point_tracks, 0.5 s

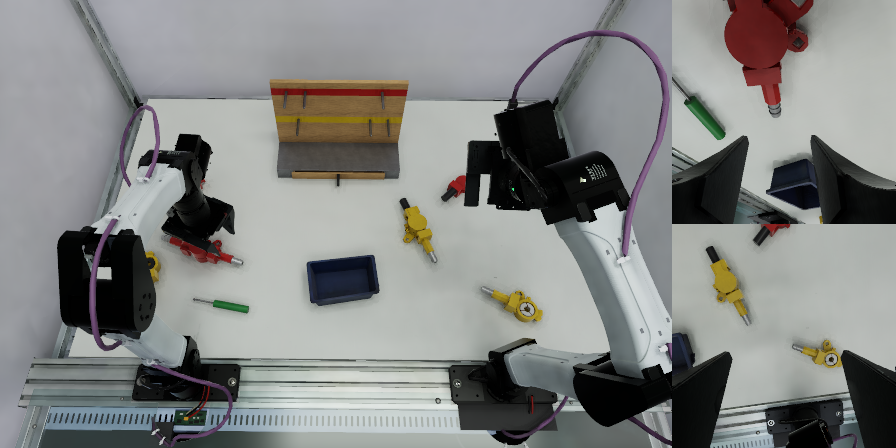R 277 -51 767, 13 -19 97, 99 5 -13, 90. L -240 34 955, -3 45 89, 41 -81 42, 54. Camera 938, 0 -50 -87
0: (520.5, 204.2, 0.650)
1: (468.1, 192.0, 0.773)
2: (536.4, 194.6, 0.760)
10: (208.0, 213.0, 0.848)
11: (229.8, 226.2, 0.971)
12: (211.3, 255.3, 0.939)

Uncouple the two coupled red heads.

10: (206.7, 215.6, 0.859)
11: (227.7, 231.1, 0.980)
12: (211.3, 260.2, 0.945)
